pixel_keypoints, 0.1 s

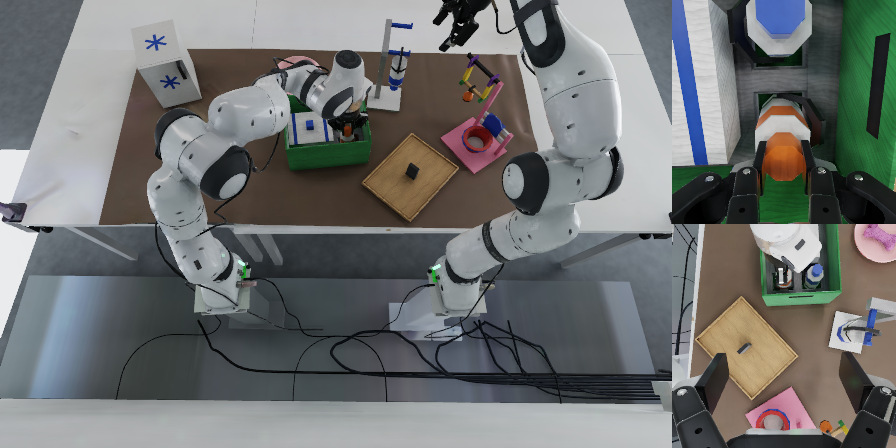R 259 -473 919, -45 35 82, -7 -93 35, 86. L 40 -322 1263, 2 30 95, 99 -10 1, 29. Camera 1193, 1 -36 -93

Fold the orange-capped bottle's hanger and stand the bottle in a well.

R638161500605248498598197501 L512331498514362498509363498
